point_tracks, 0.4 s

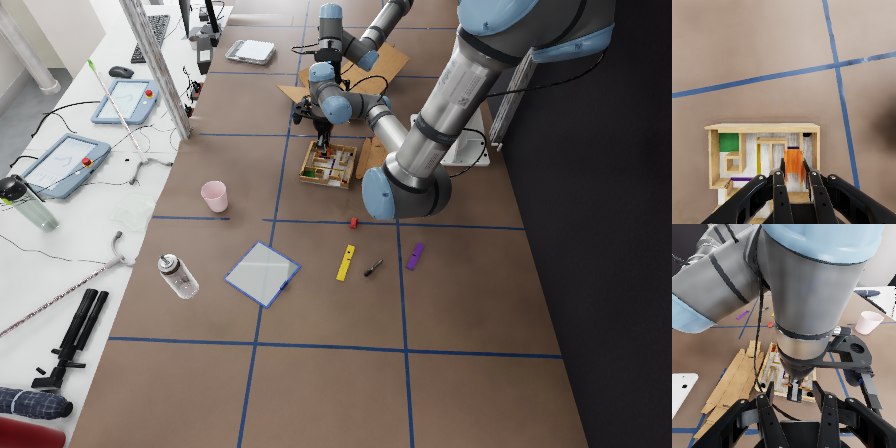R -24 -391 1312, -2 98 18, -100 -3 2, 62. L -40 -266 1387, 0 57 82, 22 -80 56, 28. Camera 1020, -1 -57 -82
0: (329.6, 72.3, 1.291)
1: (340.8, 109.6, 1.311)
2: (316.9, 109.1, 1.313)
10: (323.9, 123.9, 1.289)
11: (326.5, 145.6, 1.400)
12: (323.4, 154.8, 1.373)

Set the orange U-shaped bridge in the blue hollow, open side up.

0: (329.5, 72.2, 1.291)
1: (340.8, 109.6, 1.311)
2: (316.8, 109.1, 1.313)
10: (324.1, 125.5, 1.295)
11: (325.8, 149.6, 1.398)
12: (324.5, 153.4, 1.387)
